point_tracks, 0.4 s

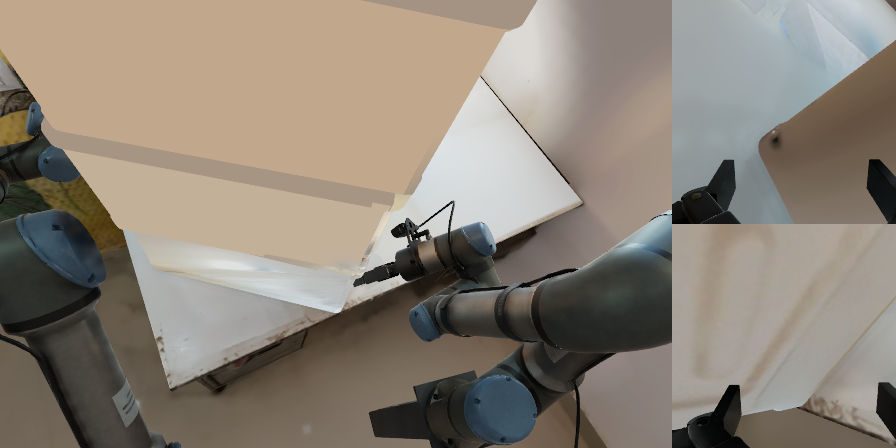R 62 139 992, -81 35 48, 50 -2 87, 88. L -418 -185 1068, 72 12 69, 63 32 -71, 88. Camera 1002, 14 -46 -88
0: (404.3, 265.6, 0.935)
1: (351.0, 283.5, 0.945)
2: (370.5, 277.3, 1.039)
10: (130.8, 142.8, 0.985)
11: (186.3, 158.6, 1.030)
12: (172.1, 150.7, 1.106)

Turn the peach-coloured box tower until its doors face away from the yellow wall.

0: (397.8, 270.2, 0.922)
1: (343.8, 288.6, 0.929)
2: (364.6, 285.6, 1.022)
10: (136.7, 136.6, 0.995)
11: (191.2, 153.0, 1.035)
12: (178.1, 146.2, 1.114)
